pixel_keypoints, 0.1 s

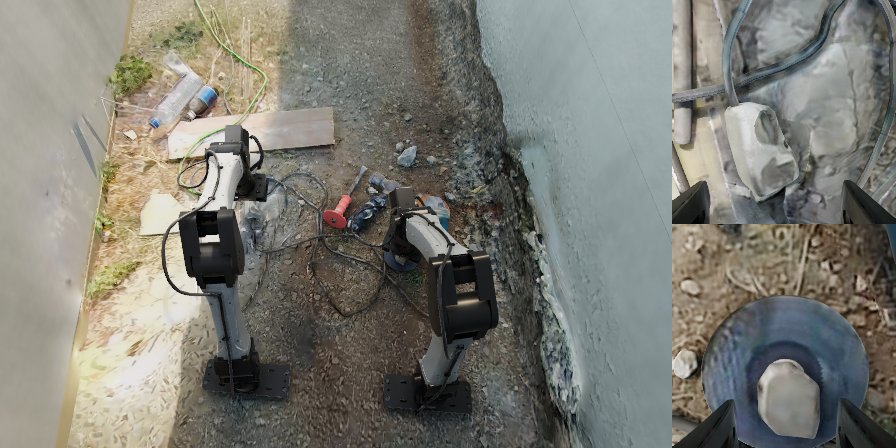R 179 73 1056, 8 32 94, 91 37 -20, 50. L -231 -72 1073, 1 31 95, 100 5 -3, 63. Camera 1001, 1 -48 -88

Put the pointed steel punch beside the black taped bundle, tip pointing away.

R588523421566534430596548432 L402435469428461476394467468
